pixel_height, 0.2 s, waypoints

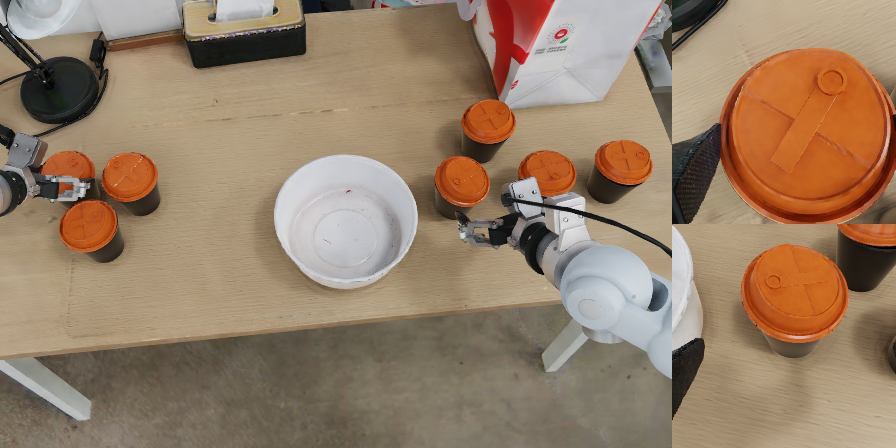R 232 870 473, -24 64 72, 95 0 32, 98. L -453 929 560, 17 76 62, 97 0 -26, 86. Camera 1004, 0 89 45, 100 0 0

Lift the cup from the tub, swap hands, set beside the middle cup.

R482204122501499500495 L069175074499500500512
